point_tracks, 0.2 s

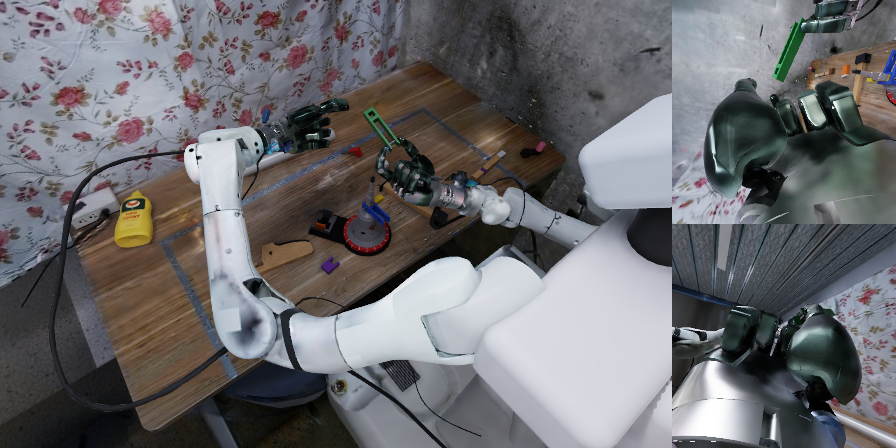R 122 -169 875, -48 -82 -30, 84 -53 10, 21, tips 43 -140 242, 43 -172 242, 37 -138 147, 59 -137 142, 72 -143 123. L 18 -250 867, 96 -24 -11, 10 -6 99, 33, tips -34 149 231, -32 193 230, -9 153 138, 12 156 132, 27 165 118. Camera 1002, 0 -59 -81
0: (416.5, 192.3, 0.912)
1: (385.0, 149.8, 0.873)
2: (401.0, 139.9, 0.877)
3: (0.043, -0.140, 0.242)
4: (0.043, -0.172, 0.242)
5: (0.037, -0.138, 0.147)
6: (0.059, -0.137, 0.142)
7: (0.072, -0.143, 0.123)
10: (290.6, 121.1, 0.880)
11: (345.5, 108.9, 0.893)
12: (343.5, 103.1, 0.840)
13: (-0.034, 0.149, 0.231)
14: (-0.032, 0.193, 0.230)
15: (-0.009, 0.153, 0.138)
16: (0.012, 0.156, 0.132)
17: (0.027, 0.165, 0.118)

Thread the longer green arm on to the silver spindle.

0: (421.2, 214.9, 0.927)
1: (392.3, 170.8, 0.908)
2: (399.3, 166.4, 0.913)
3: (0.043, -0.141, 0.242)
10: (289.9, 121.7, 0.881)
11: (344.8, 109.9, 0.896)
12: (342.9, 103.7, 0.841)
13: (-0.034, 0.150, 0.231)
